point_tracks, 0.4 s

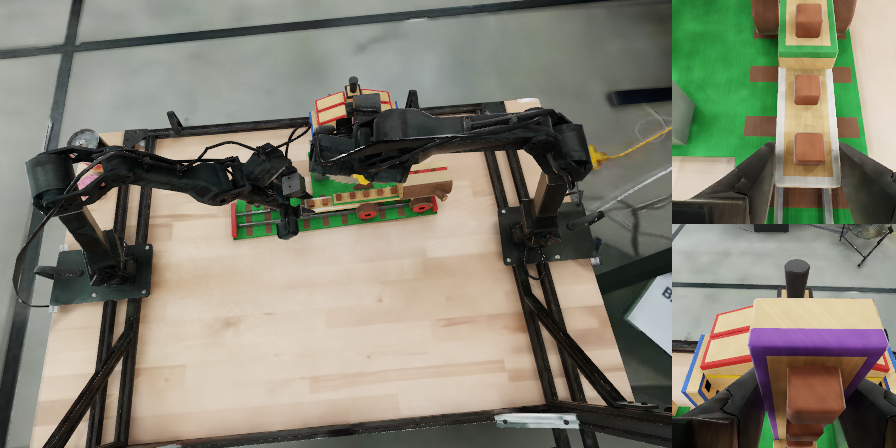R 46 -198 748, -10 -60 79, 99 -13 3, 31. L -63 -44 922, 70 17 69, 13 92 -36, 31. Camera 890, -2 -36 -93
0: (371.5, 147.9, 0.653)
1: (347.0, 121.4, 0.747)
2: (373.7, 118.0, 0.749)
10: (266.6, 193.6, 0.839)
11: (310.1, 215.1, 0.912)
12: (307.8, 195.2, 0.931)

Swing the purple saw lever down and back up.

0: (370.7, 135.8, 0.646)
1: (355.0, 117.6, 0.750)
2: (365.4, 116.3, 0.750)
10: (266.5, 193.6, 0.839)
11: (309.9, 214.0, 0.914)
12: (307.9, 196.4, 0.930)
